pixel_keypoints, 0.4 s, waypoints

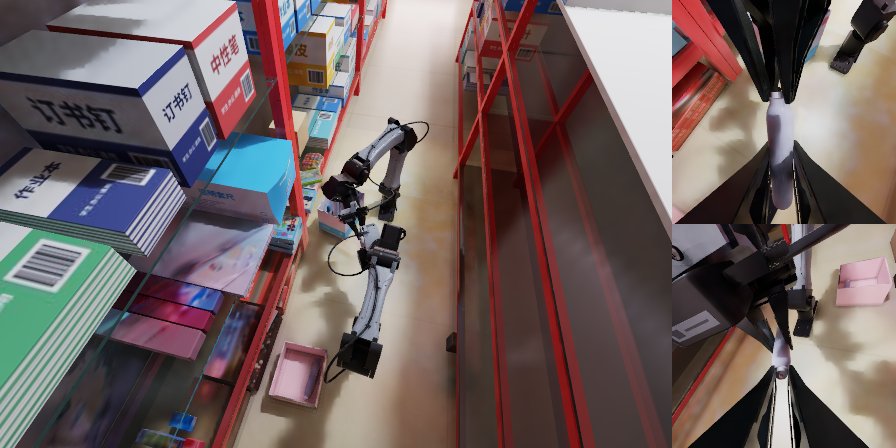R 85 39 1067, 29 95 -7, -93 30 19, 15. L 105 100 1059, -21 0 98, 94 -26 20, 23. Camera 1130, 0 -59 -80

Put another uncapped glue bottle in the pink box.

R515467500529516501521519499 L543550500536542499526546501
